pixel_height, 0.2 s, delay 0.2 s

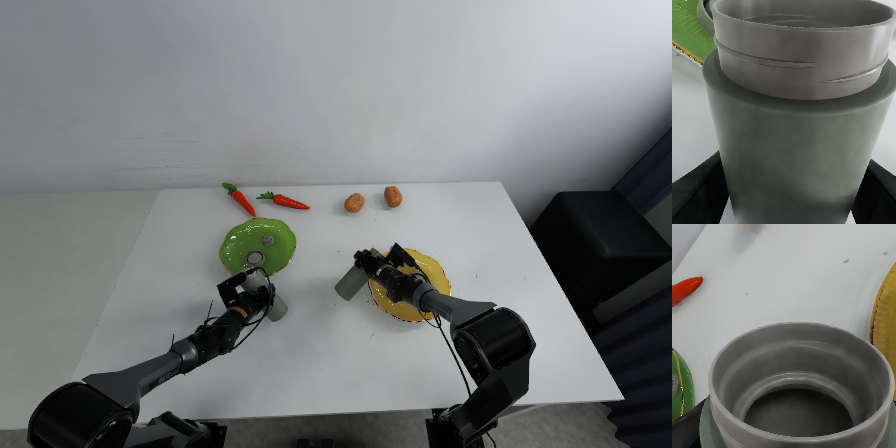R 92 764 489, -30 62 72, 73 64 -25, 57. L -201 762 384, 21 60 77, 84 -51 17, 61. Camera 854, 0 77 64, 100 0 0

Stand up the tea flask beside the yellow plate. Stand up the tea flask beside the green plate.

R357269102530475478459 L273290101529523526459
